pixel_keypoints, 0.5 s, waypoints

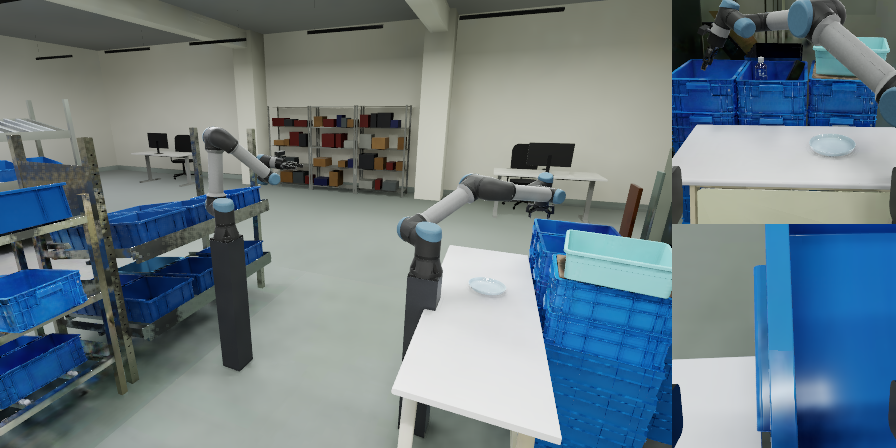R 1225 -41 2176, 21 75 62, 90 9 -42, 85. L -235 -361 2284, 92 21 -32, -37 27 -89, 85. Camera 863, 0 -96 -29

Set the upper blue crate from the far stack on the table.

R694476531691502519705499520 L447411500459417500467414500
